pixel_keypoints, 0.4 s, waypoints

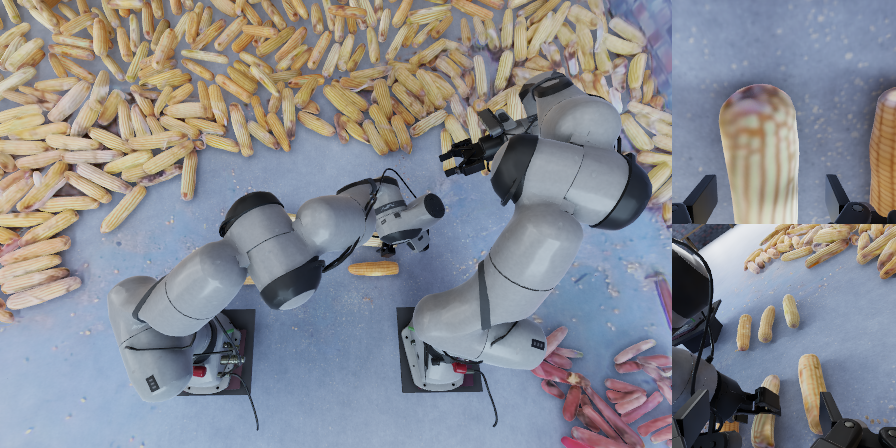R 321 -173 1014, -89 33 31, 2 -66 75, 79. L 152 57 1176, -28 30 91, -9 94 -34, 78. Camera 1165, 0 -32 -95

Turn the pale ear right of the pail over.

R647390500610426503603402497 L559510512545533520545515504
